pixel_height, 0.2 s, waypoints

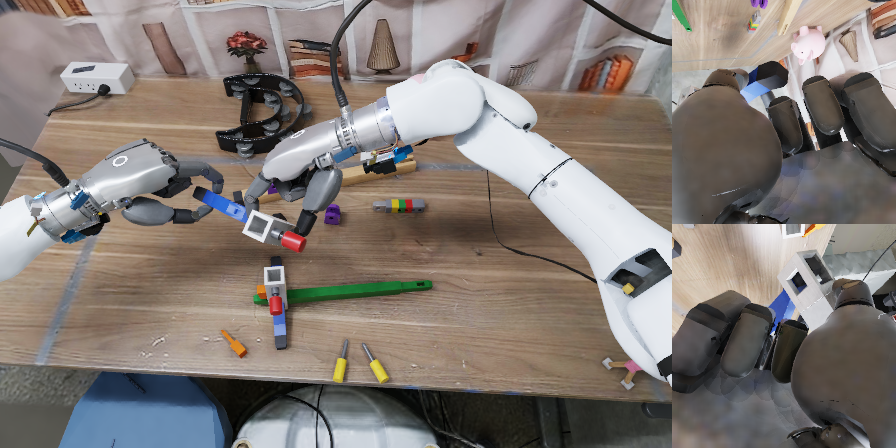R -79 540 329, -22 85 -48, 88 -4 -48, 31, tips -38 -145 234, -37 -186 234, -9 -140 134, 11 -142 126, 27 -153 114. L -187 566 401, 67 73 12, 38 -49 79, 18, tips -37 155 225, -38 181 226, -13 148 138, 9 151 137, 24 157 119. Camera 786, 0 85 53, 100 0 0

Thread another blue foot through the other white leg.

R279231246500500500469t500500500i500500500l500500500 L215201220498500501482t500500500
